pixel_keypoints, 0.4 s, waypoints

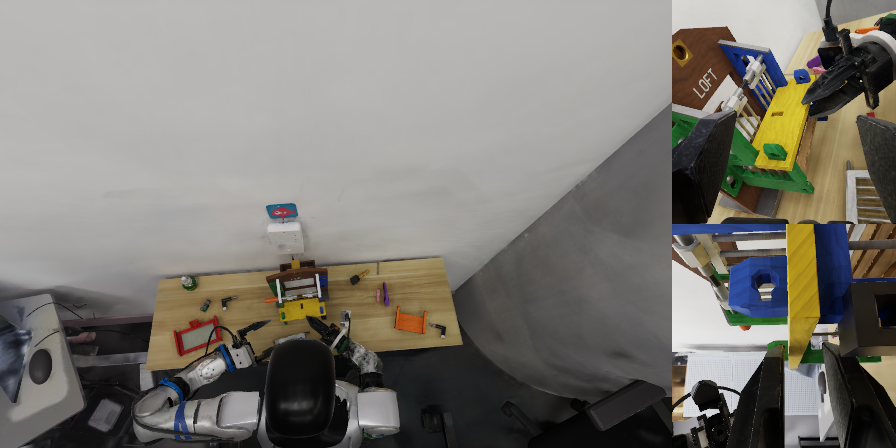R -80 284 1062, -81 -54 24, -1 43 90, 18. L -172 298 961, 83 -37 43, 38 92 7, 63. Camera 1205, 2 -43 -90

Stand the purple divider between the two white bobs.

R513688492480648488480653495 L394701500443688500429643500
